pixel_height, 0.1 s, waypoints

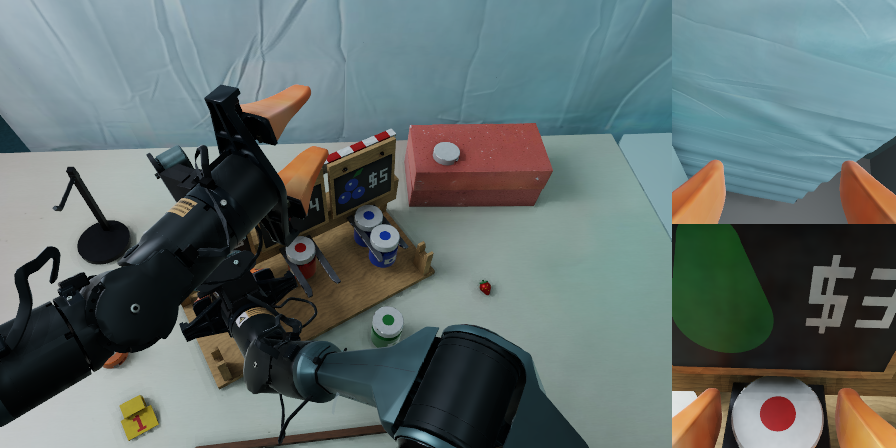R -161 647 371, -44 49 75, 86 0 50, 63. L -29 320 349, 56 -2 83, -23 -97 13, 62. Camera 746, 0 80 60, 100 0 0

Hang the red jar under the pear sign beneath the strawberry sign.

R226283098499500501437 L305127426501500500501
